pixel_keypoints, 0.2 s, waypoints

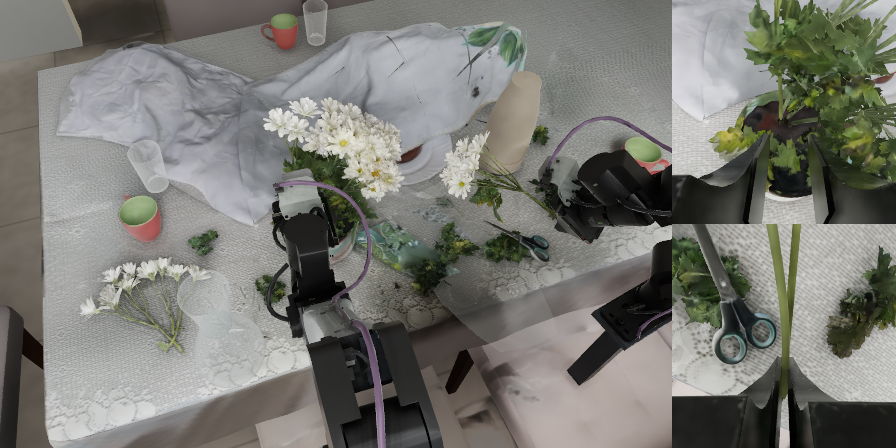R 417 1 980, -38 2 92, 59 -77 26, 3. L -47 -24 896, -10 -71 69, 98 -20 -7, 30. Camera 867, 0 -59 -81

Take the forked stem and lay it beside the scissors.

R793508499748506510753494504 L475556501485469499453480499
